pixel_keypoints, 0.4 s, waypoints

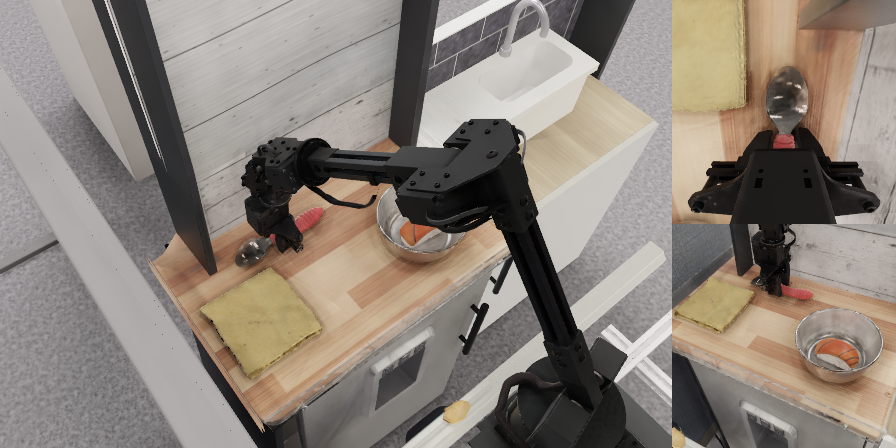R -76 15 832, -3 54 84, -63 -66 40, 19. Camera 707, 0 -56 -83

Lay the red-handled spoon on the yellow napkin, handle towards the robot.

R436398439447501448436478445
